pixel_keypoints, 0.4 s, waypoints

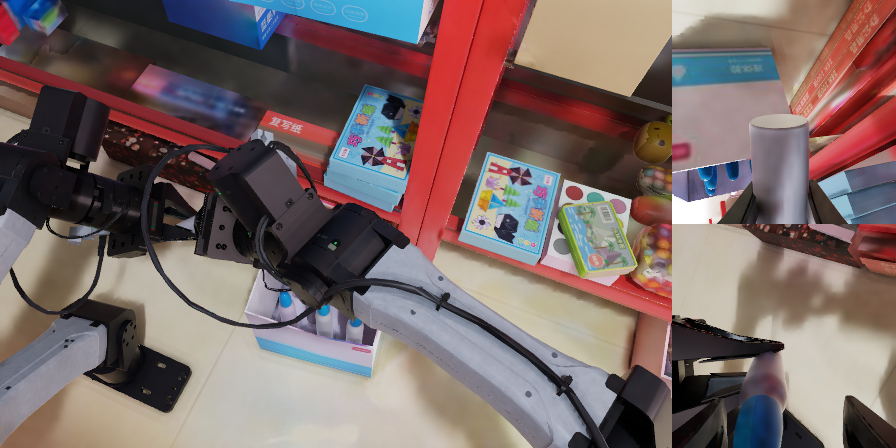R -131 1 652, -56 -10 82, 81 15 57, 57. L -184 4 702, 62 22 75, 2 -96 27, 22. Camera 811, 0 -49 -87

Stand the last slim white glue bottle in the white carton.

R434508495352480491416497497 L267470500356492496355516504
